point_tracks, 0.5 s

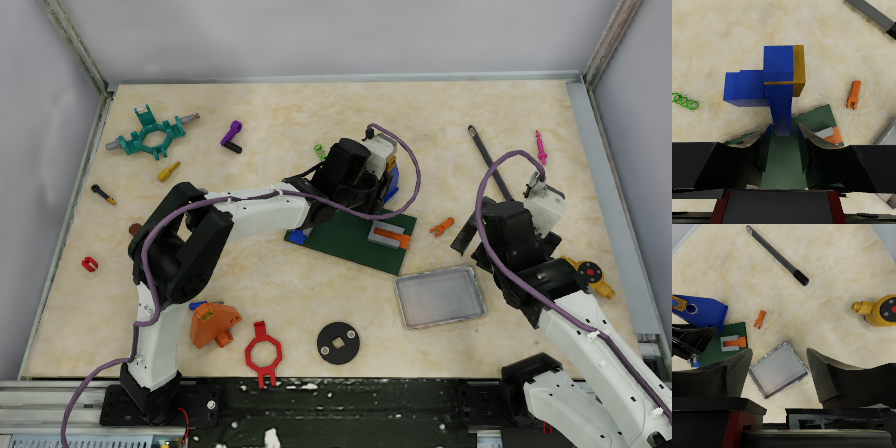R 266 38 915, 19 -32 93, 88 48 -2, 86. L 73 -51 1060, 55 -19 81, 76 51 -39, 41. Camera 953, -4 -49 -87
0: (495.8, 274.4, 0.804)
1: (462.8, 231.1, 0.916)
2: (516.9, 260.6, 0.914)
10: (339.9, 208.6, 0.962)
11: (384.4, 206.0, 1.048)
12: (360.5, 191.1, 1.072)

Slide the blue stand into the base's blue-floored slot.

0: (495.8, 274.3, 0.804)
1: (462.8, 231.0, 0.916)
2: (516.9, 260.5, 0.914)
10: (342.3, 204.5, 0.960)
11: (387.0, 201.3, 1.045)
12: (362.9, 186.6, 1.069)
